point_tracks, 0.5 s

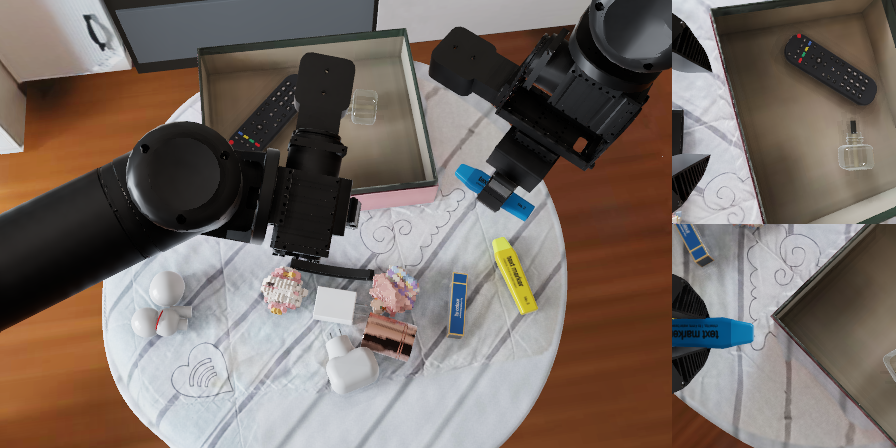R 187 -40 738, -7 34 94, 60 -74 31, 21. L -37 -17 720, -7 3 100, 98 17 6, 68. Camera 754, 0 -39 -92
0: (534.3, 142.4, 0.625)
1: (487.5, 202.7, 0.732)
2: (506.1, 176.8, 0.744)
10: (304.8, 202.1, 0.600)
11: (341.2, 215.8, 0.723)
12: (264.6, 202.2, 0.717)

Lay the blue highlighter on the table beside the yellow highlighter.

0: (531.4, 137.4, 0.682)
1: (492.6, 187.8, 0.792)
2: (500.8, 176.0, 0.798)
10: (331.2, 269.8, 0.586)
11: (364.9, 269.9, 0.709)
12: (281.9, 270.9, 0.702)
